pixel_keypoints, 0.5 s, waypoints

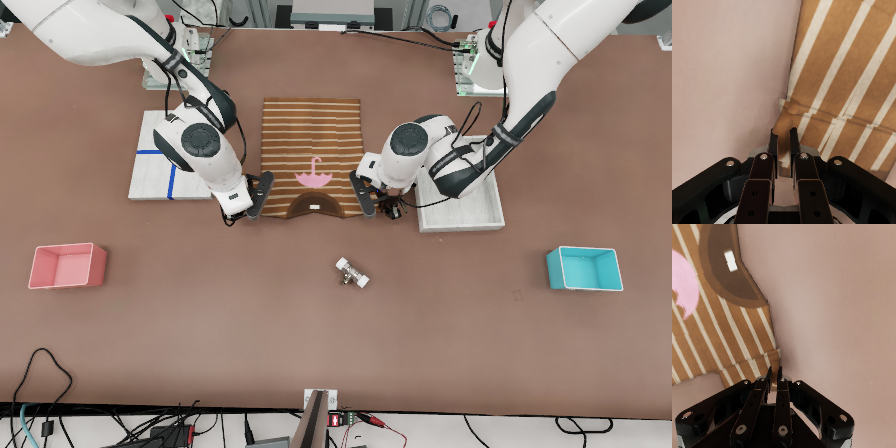R -254 -43 963, -1 32 95, -32 90 -31, 12. L 135 -48 976, -1 32 95, -35 -89 29, 12. Camera 933, 0 -31 -95

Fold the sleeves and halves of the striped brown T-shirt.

R400455507414476504411485508 L552450499545472497548481501
